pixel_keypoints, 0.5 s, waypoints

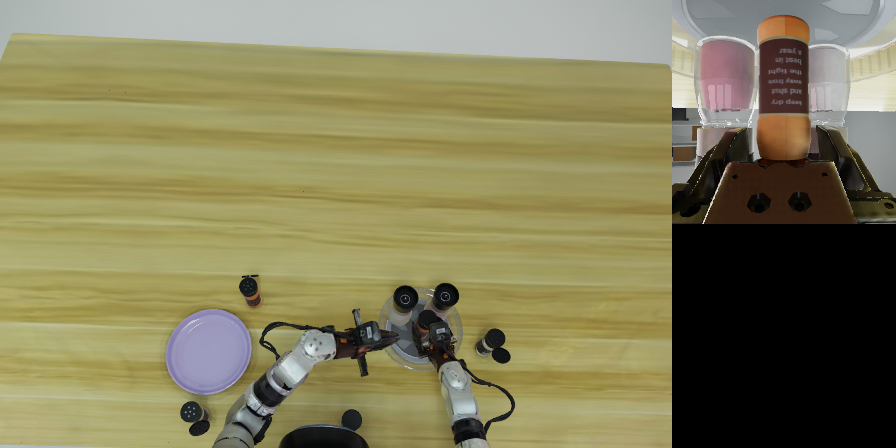R 201 223 1152, -22 -59 78, -97 20 -12, 48. L 111 221 986, 91 -2 40, -21 -87 44, 0. Camera 1218, 2 -44 -90

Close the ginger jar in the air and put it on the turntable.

R605740489608670489575674492 L501682501556663500559678500
